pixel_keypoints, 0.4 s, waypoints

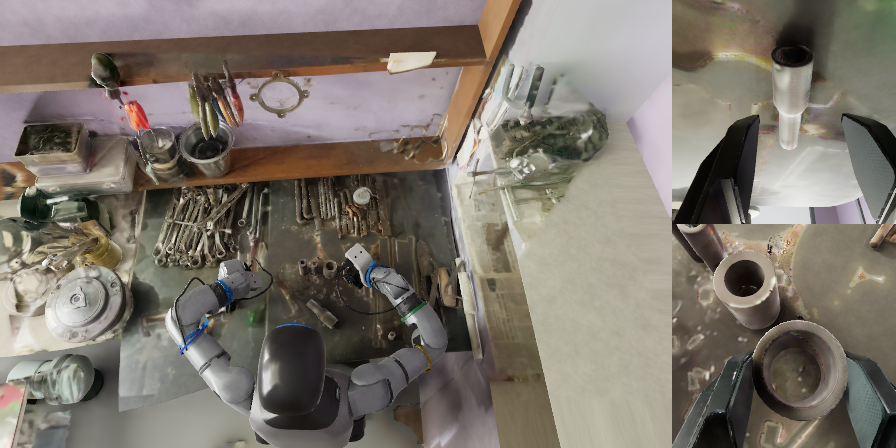R 44 133 1150, -50 -4 86, 71 -59 38, 46. L -302 218 1108, -27 61 75, 43 77 -47, 46. Camera 1119, 2 -49 -87

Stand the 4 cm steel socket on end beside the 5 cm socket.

R540577505508574506522556501 L396584498395628502389601498
